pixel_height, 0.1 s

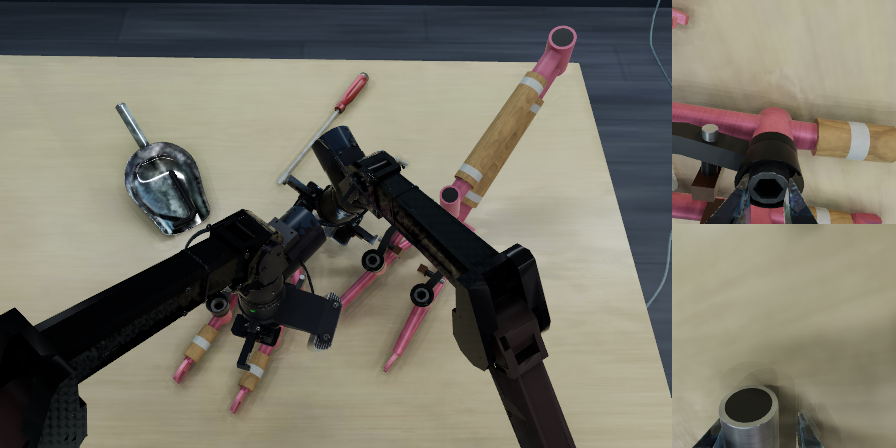R -36 829 479, -41 89 19, 79 45 -42, 35. L -97 775 284, -4 100 1, -28 0 -96, 20. Camera 849, 0 86 50, 100 0 0

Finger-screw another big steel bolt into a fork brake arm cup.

R313223025501500501505 L267324073500533499480
